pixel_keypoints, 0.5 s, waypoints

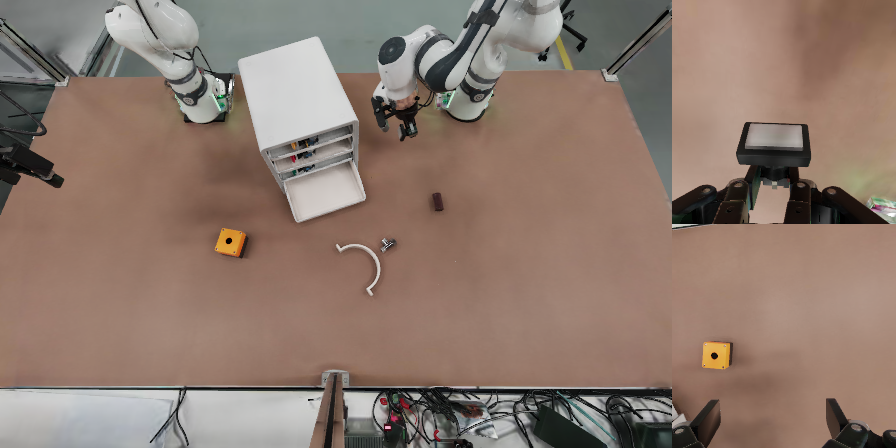R -575 -81 546, 3 40 92, -100 -7 6, 85. L 265 -328 988, 36 27 90, -19 -92 35, 24. Camera 938, -2 -33 -94

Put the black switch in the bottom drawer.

R136375500 L579356432575375444580380454
